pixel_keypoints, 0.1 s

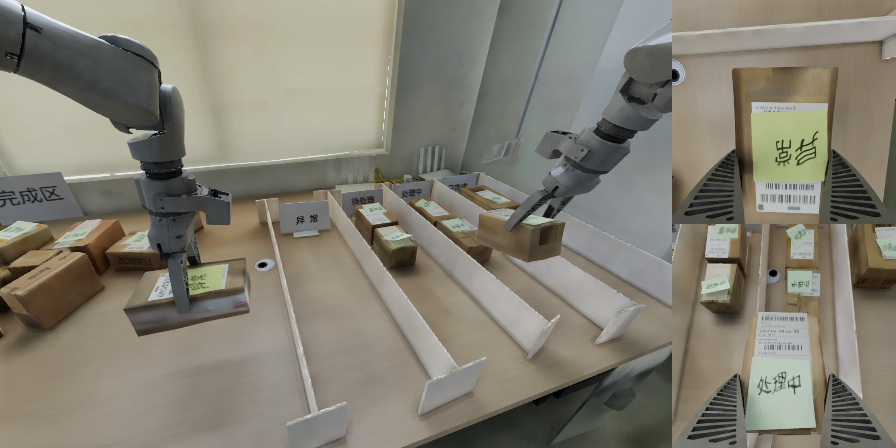R 482 -6 677, -9 66 74, 95 -16 26, 110. L -296 126 553, -9 87 49, 25 49 -83, 113. Base. Camera 595, 0 -86 -51

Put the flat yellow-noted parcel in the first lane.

R725441500677501507706492493 L345517500349626505362563496 B501491494
